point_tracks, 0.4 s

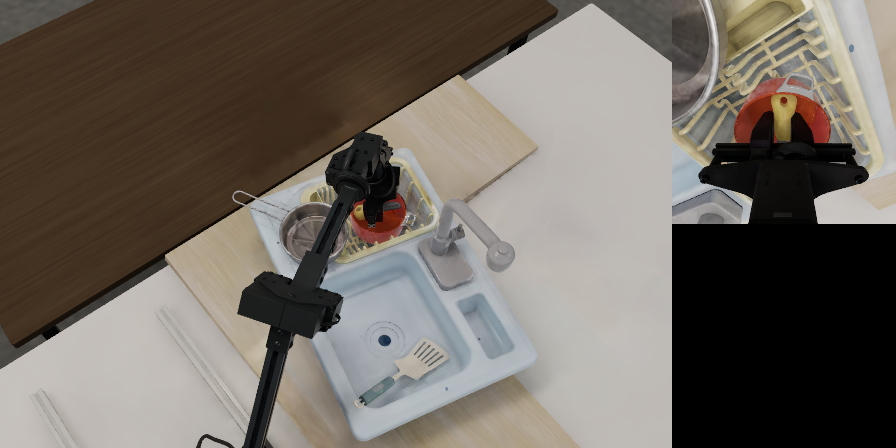R 59 -24 1124, 10 51 85, 10 -86 50, 18. Camera 1026, 0 -51 -86
0: (370.2, 162.9, 1.022)
1: (373.7, 219.0, 1.114)
2: (375.4, 198.1, 1.134)

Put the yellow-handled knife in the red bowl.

0: (367.1, 166.7, 1.032)
1: (372.0, 218.5, 1.128)
2: (372.9, 205.1, 1.140)
